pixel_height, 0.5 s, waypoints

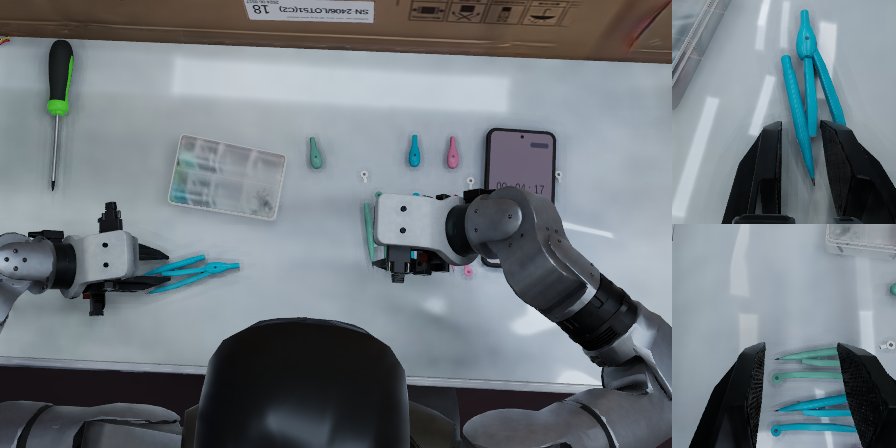R 48 815 130, -67 74 3, 5 1 100, 40. L -198 887 111, 75 66 6, 9 -1 -100, 20. Camera 900, 0 98 18, 100 0 0

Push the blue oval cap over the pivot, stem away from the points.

R382243084500500500501 L156267031500500500496
